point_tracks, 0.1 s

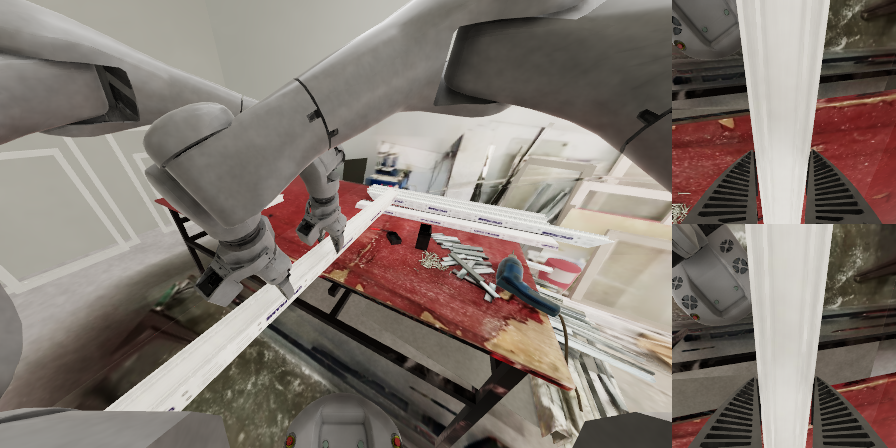R -142 158 470, 0 61 79, -82 -45 34, 61. L -21 70 636, 4 57 82, -83 -45 34, 61. Base. Camera 595, 0 -87 -50
0: (265.0, 266.3, 0.375)
1: (291.2, 296.5, 0.456)
2: (267.9, 278.2, 0.484)
10: (327.2, 224.5, 0.537)
11: (320.3, 238.8, 0.650)
12: (339.8, 250.5, 0.622)
base: (0.000, 0.000, 0.000)

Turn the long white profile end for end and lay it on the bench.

0: (265.4, 265.7, 0.377)
1: (296.3, 299.6, 0.452)
2: (264.2, 274.4, 0.491)
10: (327.3, 224.9, 0.536)
11: (324.8, 241.9, 0.642)
12: (335.2, 248.1, 0.627)
